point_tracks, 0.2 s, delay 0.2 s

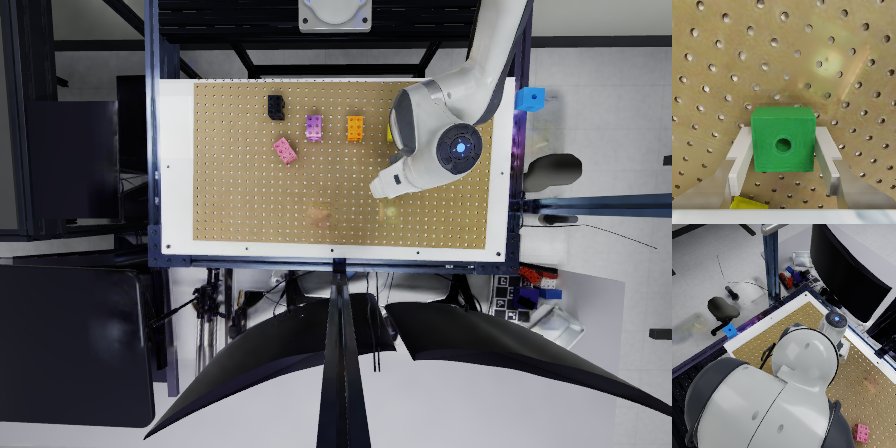R 184 -124 659, 1 -4 100, -92 39 3, 61. Camera 694, -1 6 -100
0: (411.6, 174.7, 0.539)
1: (411.1, 176.4, 0.658)
2: (385.7, 187.3, 0.660)

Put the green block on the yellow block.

0: (419.2, 119.2, 0.480)
1: (417.2, 136.1, 0.599)
2: (389.1, 138.9, 0.600)
